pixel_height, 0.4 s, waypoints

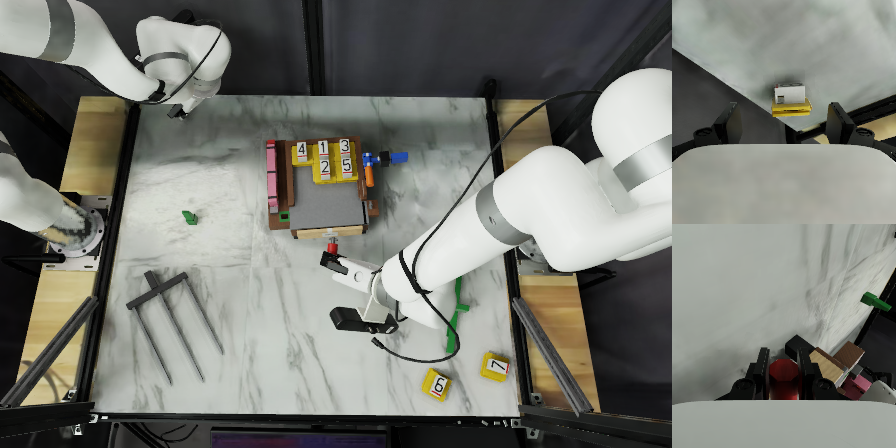R -12 936 247, -65 61 45, -70 -71 -6, 21. L -345 904 628, -42 87 27, -61 -5 -79, 74. Camera 991, 0 94 33, 100 0 0

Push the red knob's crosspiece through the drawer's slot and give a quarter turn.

R331260055500500500479 L177102065509495503501
